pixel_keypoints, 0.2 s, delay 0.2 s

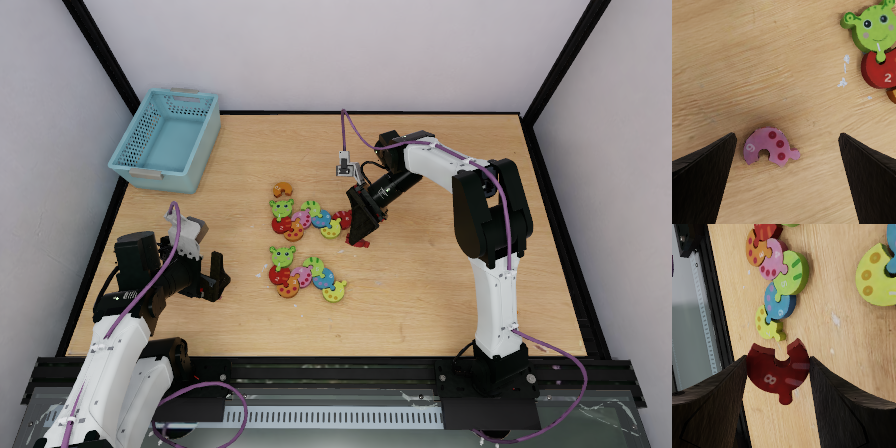R 40 23 866, -76 58 29, 21 -20 96, 49. L -272 104 833, 34 -26 90, 92 26 -28, 84. Camera 849, 0 -50 -86

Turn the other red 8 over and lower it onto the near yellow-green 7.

R562479480521537500519516480 L328617496390601504347570499
